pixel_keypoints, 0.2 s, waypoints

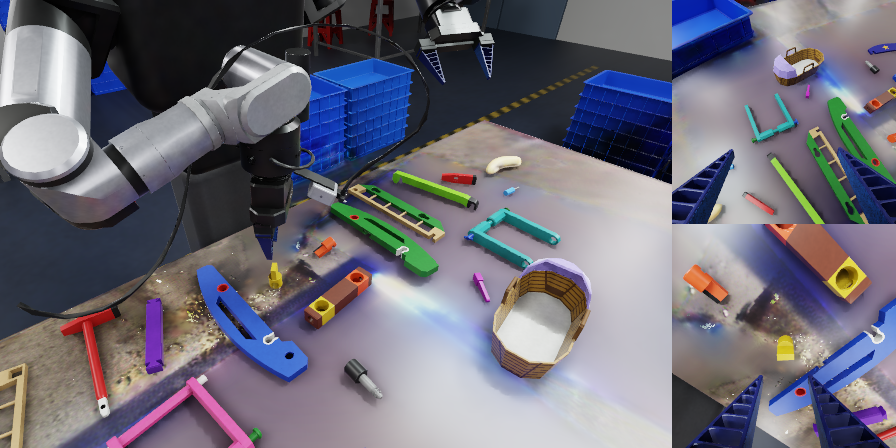R -110 38 704, 0 80 60, -4 60 -80, 47. L 264 -300 824, 24 93 -27, -96 18 -23, 103. Camera 550, 0 -80 -60

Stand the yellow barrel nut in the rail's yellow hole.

R430446500440517497434552503
